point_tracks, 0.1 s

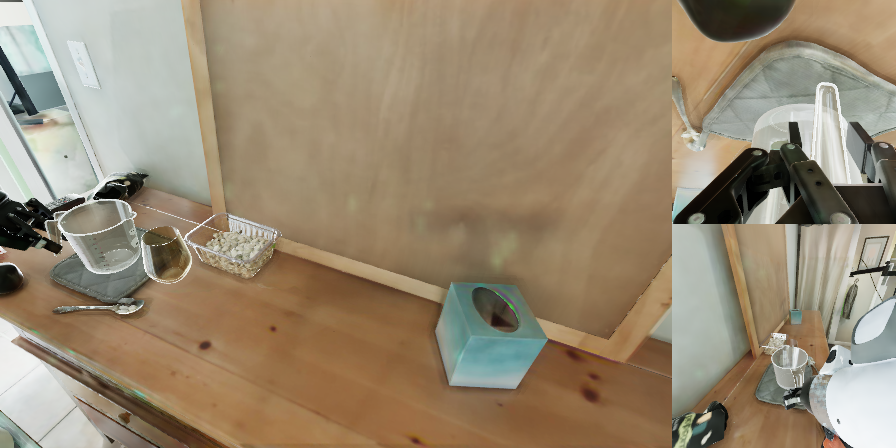R -589 37 696, 64 56 54, -21 -54 81, 39. Camera 524, 5 -82 -57
0: (-8.3, 208.5, 0.632)
1: (52.5, 249.7, 0.672)
2: (65.8, 233.3, 0.720)

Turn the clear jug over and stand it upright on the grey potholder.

0: (-7.6, 209.1, 0.634)
1: (55.0, 248.5, 0.678)
2: (66.8, 231.9, 0.725)
